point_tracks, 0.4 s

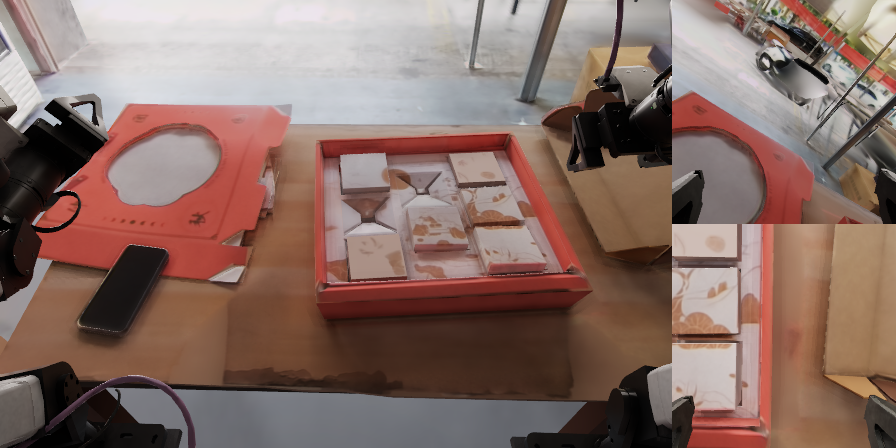R 358 -82 585, 0 33 95, 100 -6 2, 89. L -345 -133 585, 3 -72 69, 80 -40 -45, 89. Camera 579, -3 -69 -73
0: (675.6, 109.0, 0.472)
1: (568.5, 163.5, 0.584)
2: (650.8, 159.0, 0.586)
10: (25.4, 182.2, 0.502)
11: (95.3, 99.8, 0.560)
12: (51.1, 142.2, 0.610)

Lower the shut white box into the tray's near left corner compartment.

done
